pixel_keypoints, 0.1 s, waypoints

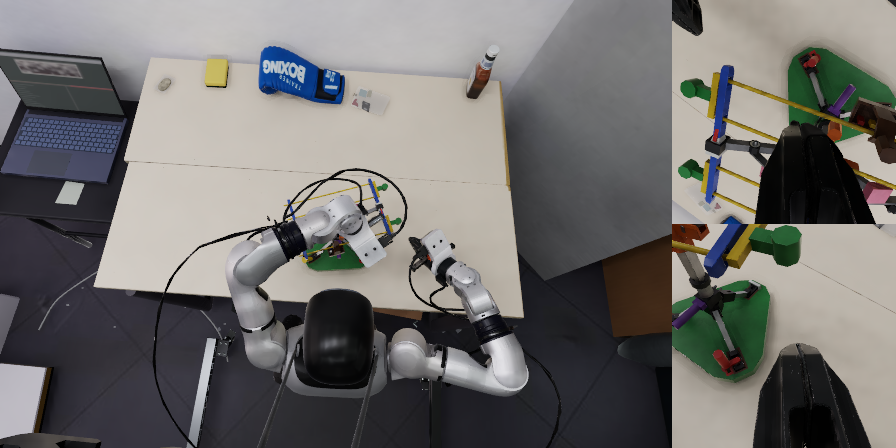R 187 41 935, -53 -49 69, 79 -57 21, 0. L 56 26 855, 26 27 93, -82 57 6, 0. Camera 1079, 1 -33 -94

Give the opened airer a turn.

R610571510574529512580523512 L518490525523510526531503526
